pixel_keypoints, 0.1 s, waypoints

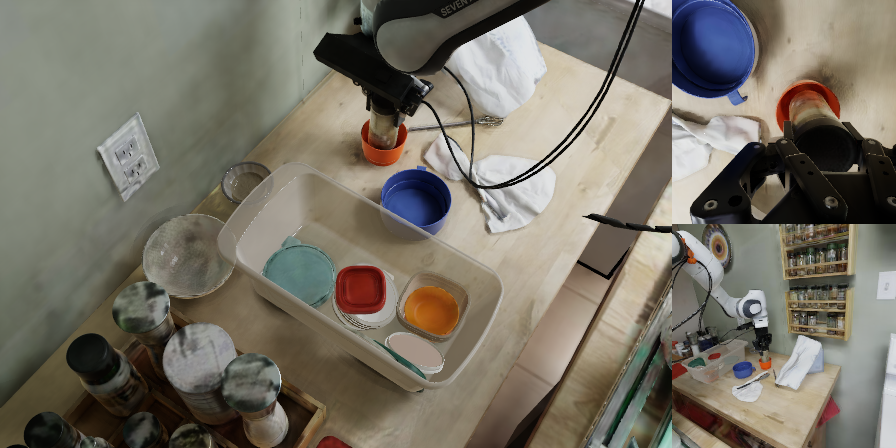R 77 -176 1011, 0 53 85, -78 -53 33, 48. Camera 869, 0 -52 -85

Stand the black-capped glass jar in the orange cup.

R554262518556352523541339509
